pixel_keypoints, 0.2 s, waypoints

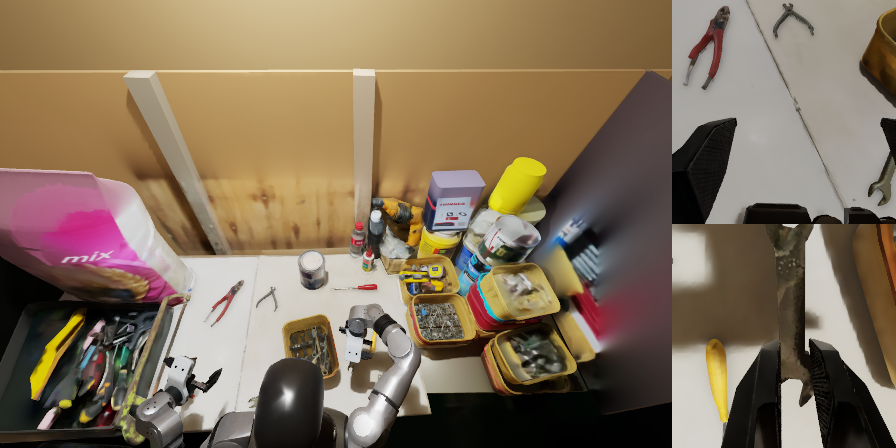R 59 409 930, -6 79 62, -98 -17 11, 14. L -363 397 791, 28 -18 94, 94 24 -24, 82. Camera 1051, 2 -66 -75

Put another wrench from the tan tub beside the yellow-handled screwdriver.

R524658524523689523517686521 L337758500387719500357700500
